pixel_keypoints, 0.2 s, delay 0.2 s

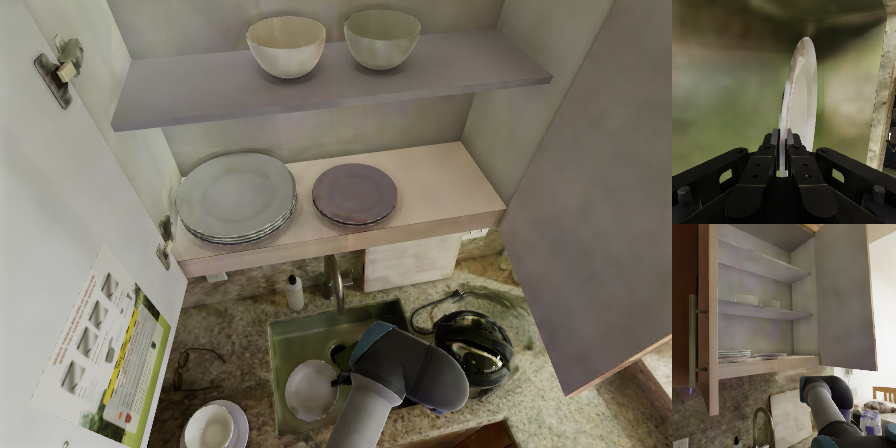R 2 572 1307, -80 48 35, -57 -45 -69, 4. Camera 1455, 0 -65 -76

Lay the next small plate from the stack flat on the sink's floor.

R528722505502739502500738507
